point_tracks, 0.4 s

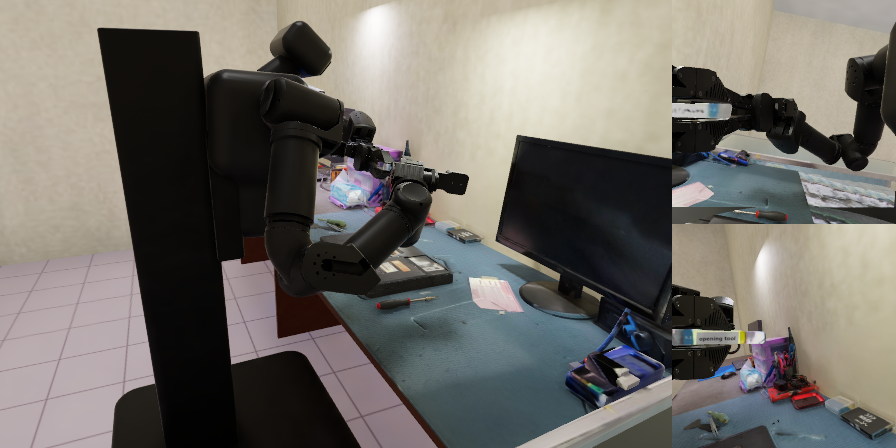R 178 -146 1158, 5 -25 97, -15 95 25, 17. L 136 -154 1160, 31 29 -90, -16 95 25, 19. Camera 500, 0 -95 -32
0: (407.7, 175.8, 1.042)
1: (404.0, 162.6, 1.153)
2: (401.3, 176.3, 1.163)
10: (369.5, 159.6, 1.269)
11: (385.2, 173.7, 1.165)
12: (388.0, 159.5, 1.155)

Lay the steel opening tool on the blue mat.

0: (411.2, 178.7, 1.021)
1: (406.1, 170.2, 1.136)
2: (404.8, 177.7, 1.140)
10: (364.4, 159.5, 1.293)
11: (380.0, 177.4, 1.194)
12: (384.8, 157.1, 1.180)
